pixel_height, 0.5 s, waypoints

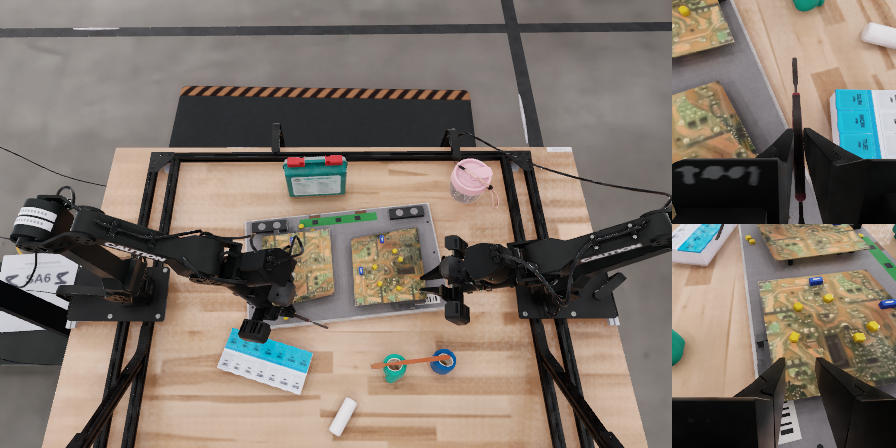R 187 943 294, -76 65 7, 10 0 99, 21. L -103 929 230, 52 83 -21, -29 -6 -95, 6. Camera 1027, -1 91 42, 100 1 0

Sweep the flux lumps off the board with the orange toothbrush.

R446343113499478480501 L261354060490549469494
